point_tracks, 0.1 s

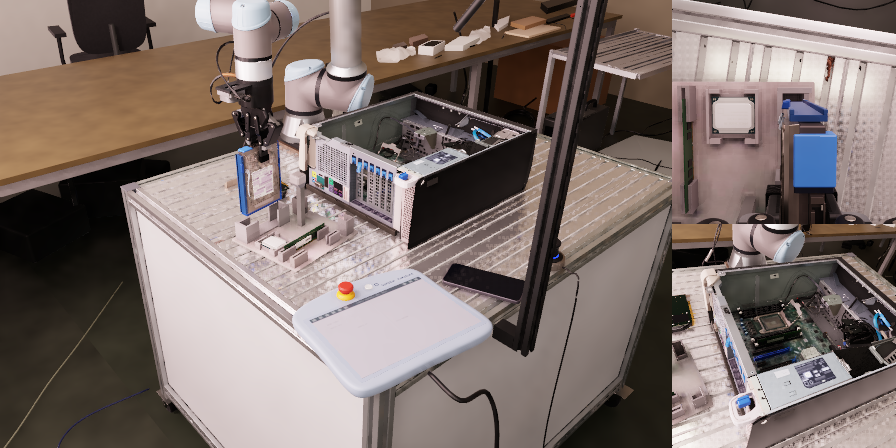R -170 -156 1356, -1 86 50, -77 -33 55, 25. Camera 746, 0 -87 -50
0: (256.1, 100.7, 1.296)
1: (266.3, 156.0, 1.344)
2: (252.0, 150.5, 1.369)

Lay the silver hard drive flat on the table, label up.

0: (244.8, 98.2, 1.315)
1: (255.0, 151.9, 1.363)
2: (248.9, 150.3, 1.375)
